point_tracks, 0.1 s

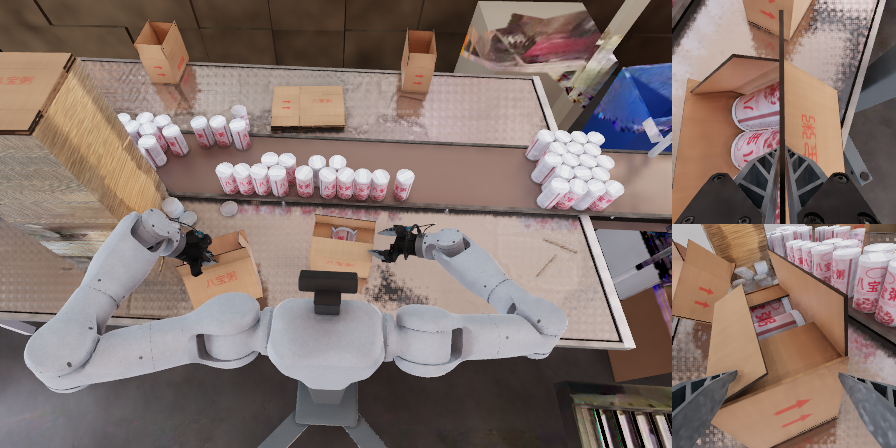R 132 60 1203, -81 -4 58, 46 -66 59, 82. L -364 115 1084, 38 37 85, 33 80 -50, 3. Camera 1222, 2 -50 -86
0: (409.6, 245.0, 1.134)
1: (369.6, 253.2, 1.173)
2: (381.7, 231.8, 1.233)
10: (184.1, 250.0, 0.982)
11: (214.4, 265.8, 1.078)
12: (213.2, 259.2, 1.089)

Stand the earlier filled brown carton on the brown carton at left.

0: (409.6, 244.9, 1.133)
1: (369.7, 253.1, 1.173)
2: (381.8, 231.8, 1.233)
10: (181.1, 241.6, 0.971)
11: (212.3, 257.0, 1.068)
12: (211.2, 251.2, 1.078)
